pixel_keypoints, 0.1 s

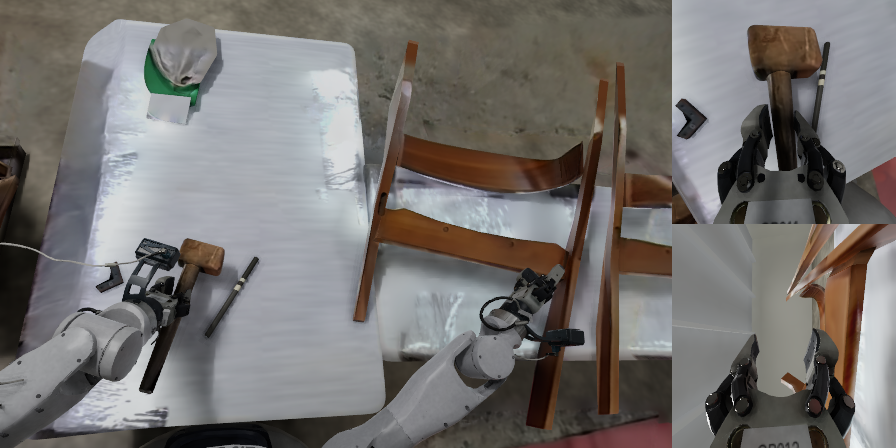R 444 101 912, 70 -61 38, -22 32 92, 66. L -308 134 863, 14 -17 97, 96 26 -10, 30. Camera 951, 21 -43 -88

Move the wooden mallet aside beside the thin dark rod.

R679630500723566503698578497 L305644516345612515335607511
